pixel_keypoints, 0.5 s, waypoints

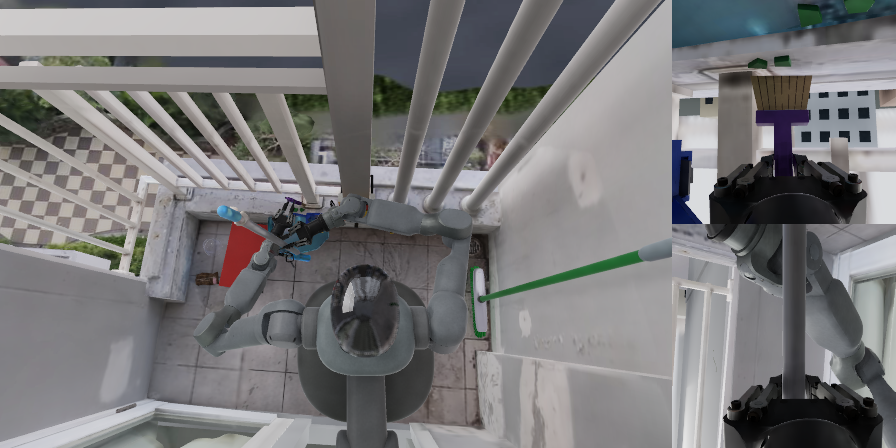R -204 78 1375, -89 45 4, 44 88 -18, 23. L -189 -97 1653, 34 -85 40, -94 -30 16, 20. Camera 1834, -7 -27 -96

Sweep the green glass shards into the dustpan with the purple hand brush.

R473510500442529498445537502 L445514500454477500458479502
